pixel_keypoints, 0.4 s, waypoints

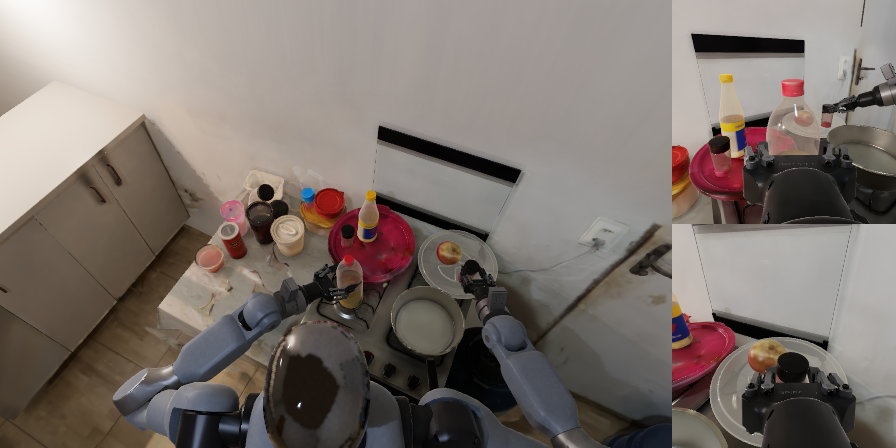R 423 136 1298, 0 -50 87, 100 -1 -1, 46. L 49 146 1208, 81 -29 51, 55 68 -49, 69. Camera 1422, -2 -57 -82

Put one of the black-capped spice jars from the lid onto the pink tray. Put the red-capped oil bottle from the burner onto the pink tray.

R644601502630565502635565502 L483596500521583508512566492
